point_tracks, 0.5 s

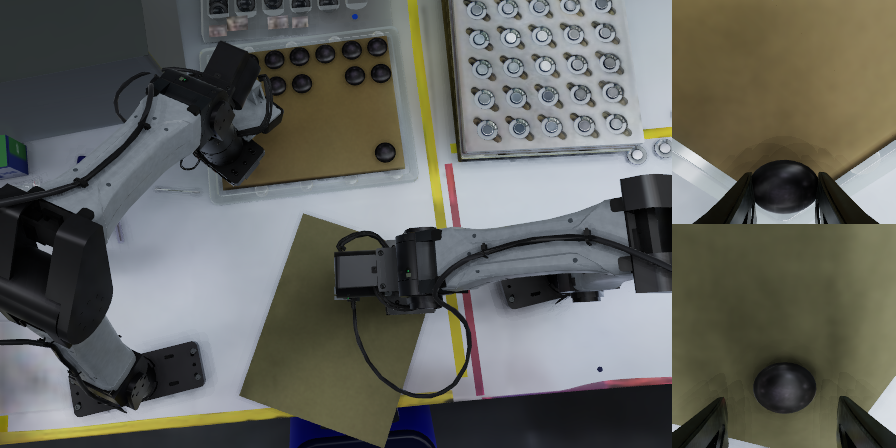R 103 86 833, 3 17 98, -5 -98 17, 55. L -156 -94 860, 3 17 98, 79 60 -13, 32. Camera 870, -3 -17 -99
0: (412.0, 274.1, 0.715)
1: (405.6, 305.4, 0.827)
2: (402.2, 256.0, 0.840)
10: (217.2, 138.9, 0.742)
11: (249.0, 173.6, 0.857)
12: (223.4, 154.1, 0.864)

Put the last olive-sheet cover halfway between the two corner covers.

0: (413.5, 274.5, 0.733)
1: (407.5, 305.1, 0.845)
2: (404.0, 256.5, 0.858)
10: (219.1, 144.9, 0.757)
11: (246.9, 176.8, 0.872)
12: (226.9, 161.1, 0.878)
